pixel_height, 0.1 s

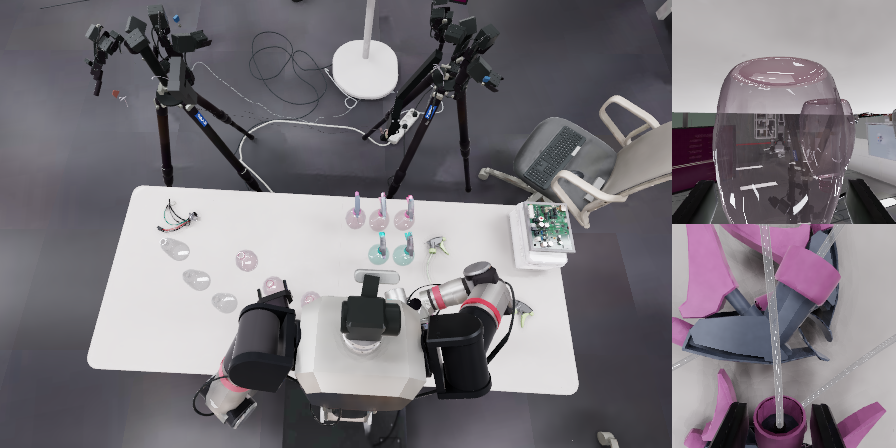R 247 1340 77, 22 97 -9, 25 -15 -96, 39. L -233 1300 198, -30 44 85, -94 0 -33, 84. Camera 1386, 0 95 32, 100 0 0

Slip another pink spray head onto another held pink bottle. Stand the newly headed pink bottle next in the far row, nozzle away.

R403322046500500500461 L272287085500500499460
